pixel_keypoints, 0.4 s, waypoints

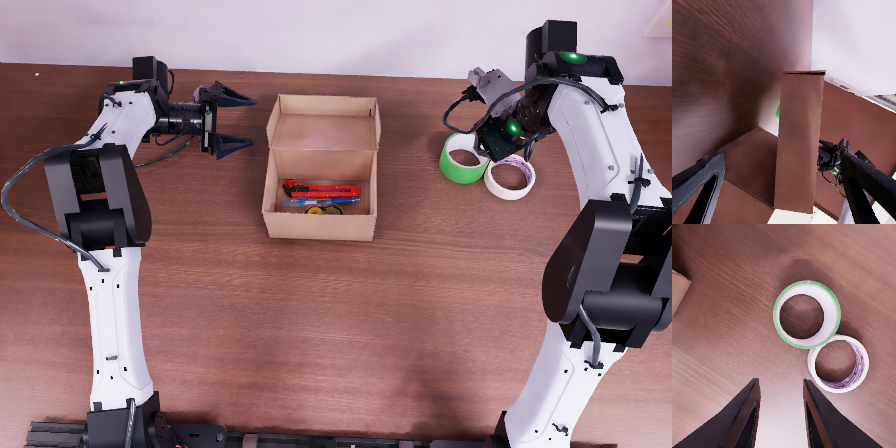R 250 -131 784, -15 13 98, 87 -46 19, 31. L -165 -192 899, 94 -3 35, 19 -79 -59, 80. Camera 802, 0 -45 -89

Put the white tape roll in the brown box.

R727393559667438543688412551 L347345500415310498411385502
